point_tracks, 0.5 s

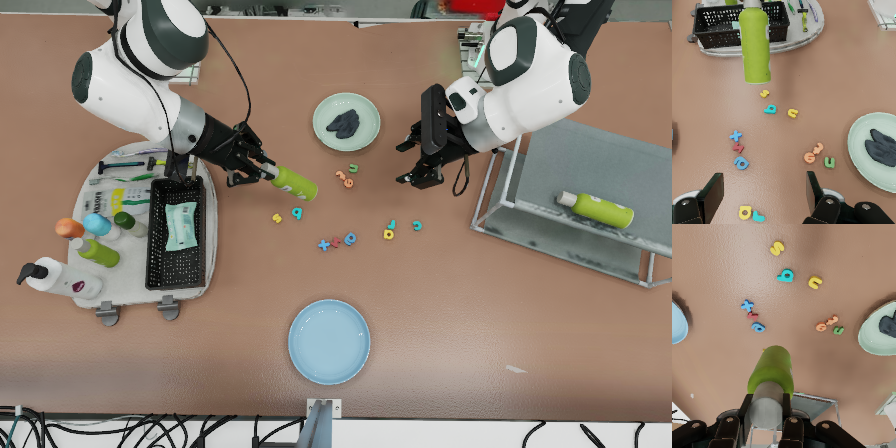R -139 -111 820, 61 27 74, 3 -94 33, 27. L 134 -123 832, -61 22 76, 6 -94 33, 70. Camera 1035, 1 -33 -95
0: (219.8, 144.8, 0.731)
1: (267.3, 180.1, 0.812)
2: (269.2, 159.2, 0.828)
10: (448.3, 142.7, 0.742)
11: (400.6, 145.4, 0.847)
12: (400.4, 184.3, 0.818)

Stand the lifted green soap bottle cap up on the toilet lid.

0: (188.7, 161.1, 0.716)
1: (235.8, 189.9, 0.811)
2: (236.7, 180.9, 0.817)
10: (483.9, 144.1, 0.730)
11: (437.1, 147.1, 0.843)
12: (435.3, 185.9, 0.815)
